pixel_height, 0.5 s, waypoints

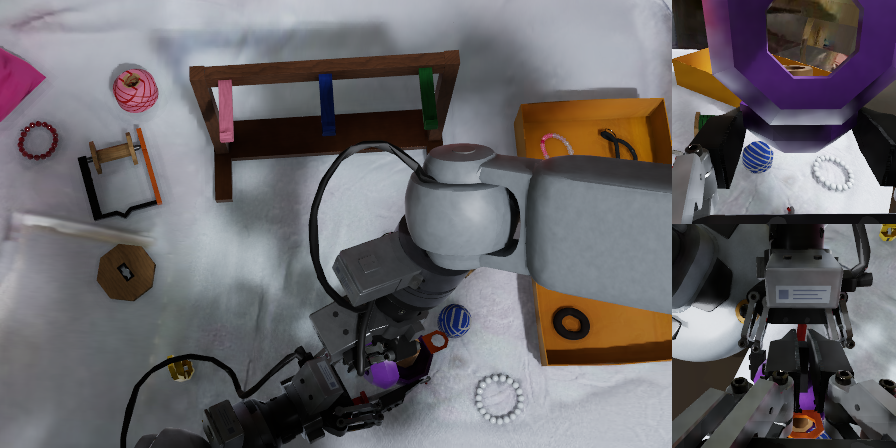R 16 979 168, -30 91 -29, -46 13 88, 9. L 78 1064 189, 89 12 45, 46 -13 -88, 64. Camera 1229, 0 95 32, 100 0 0

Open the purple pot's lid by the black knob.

R349365249500500499514 L403358168501500499459
